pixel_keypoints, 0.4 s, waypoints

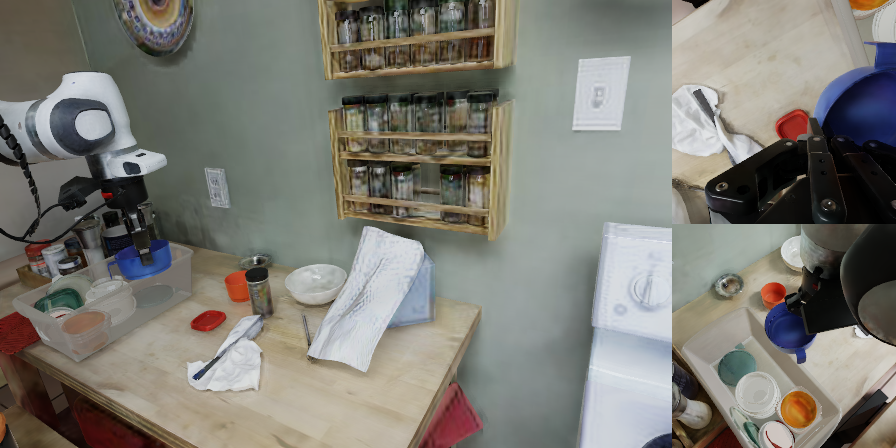R -375 66 857, 12 92 37, -50 -26 82, 4. Camera 514, -9 -93 -35

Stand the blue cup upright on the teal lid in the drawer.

R285445615298525610300521604
